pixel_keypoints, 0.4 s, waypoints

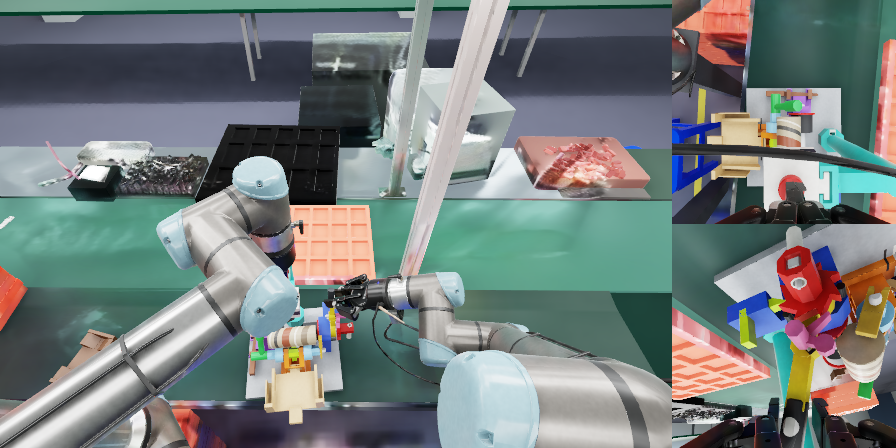R -11 190 921, -86 17 48, -31 58 -75, 30. L -110 141 749, 1 68 73, -9 -73 68, 1. Camera 974, 0 -68 -73

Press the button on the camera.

R535597534498595532492607536 L440548500
